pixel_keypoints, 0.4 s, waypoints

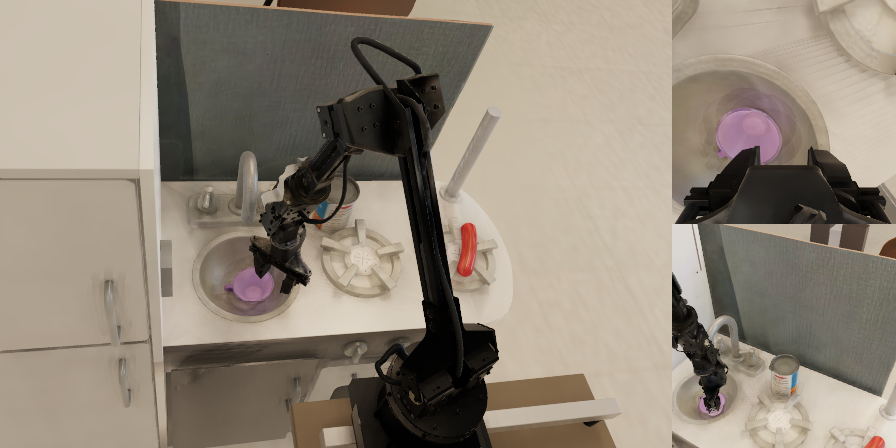R -88 77 874, -19 61 77, 84 51 -19, 39. Camera 768, 20 -60 -77

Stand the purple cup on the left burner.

R436528548415585542444613542
